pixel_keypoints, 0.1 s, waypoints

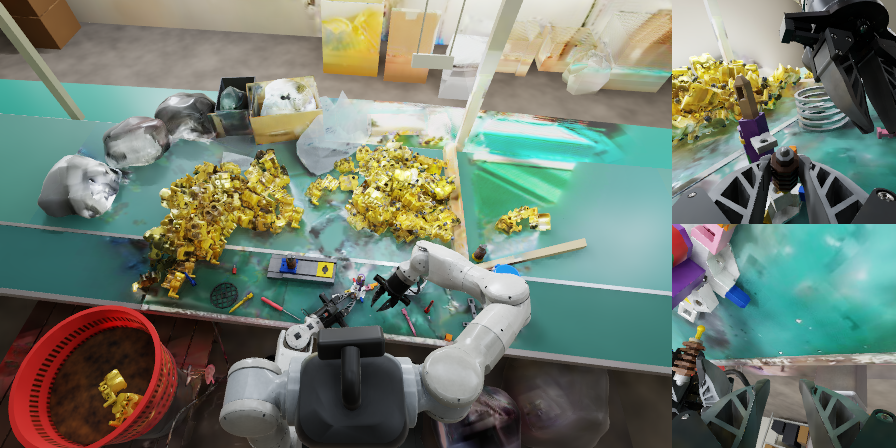R 139 288 1270, -56 71 42, 77 63 -3, 26. L 58 261 1304, 77 -45 45, 59 76 -26, 18. Camera 1310, -1 -54 -84

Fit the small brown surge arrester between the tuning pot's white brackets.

R561590500535618500544628500 L491631514518607514515600510
